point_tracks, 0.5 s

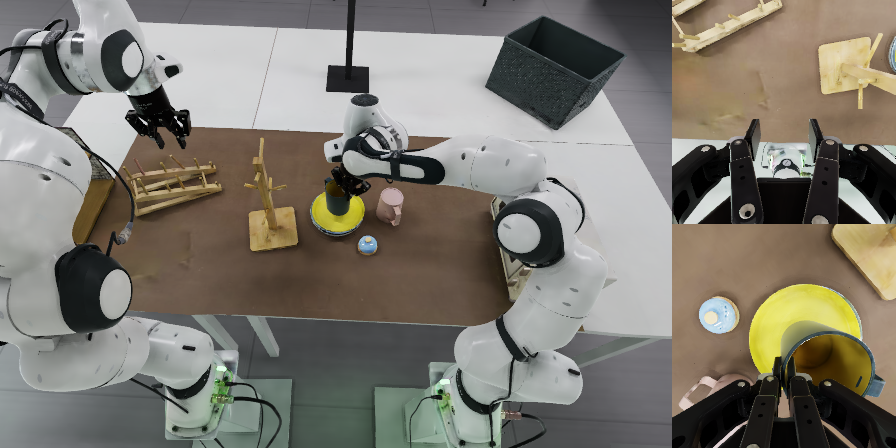R 39 -88 1130, -8 63 78, -81 -49 31, 8. L -408 -200 886, -1 55 83, 100 1 1, 50. Camera 1040, 2 -55 -84
0: (352.6, 167.8, 1.037)
1: (351.8, 198.2, 1.126)
2: (344.6, 194.1, 1.134)
10: (151.7, 103.4, 0.786)
11: (186.0, 143.8, 0.886)
12: (157.8, 143.6, 0.885)

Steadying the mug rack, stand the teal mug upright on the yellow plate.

0: (352.5, 174.2, 1.057)
1: (350.7, 202.9, 1.147)
2: (345.5, 199.9, 1.153)
10: (151.5, 103.9, 0.785)
11: (185.9, 144.3, 0.885)
12: (157.6, 144.1, 0.885)
